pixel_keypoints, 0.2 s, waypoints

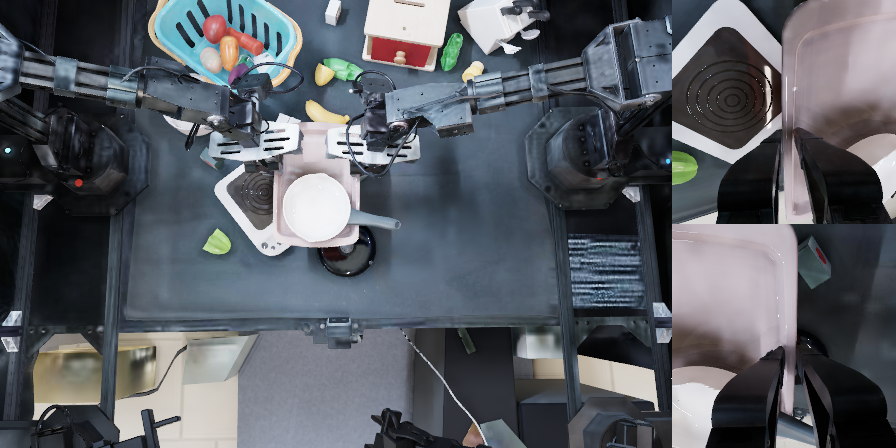R 39 -94 943, -21 27 94, 98 4 21, 6. L -104 -94 940, 26 28 92, 97 -5 -25, 5. Camera 1036, 0 -17 -98

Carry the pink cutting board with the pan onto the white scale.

R517379490494421491505422490 L387376498425419499414420498
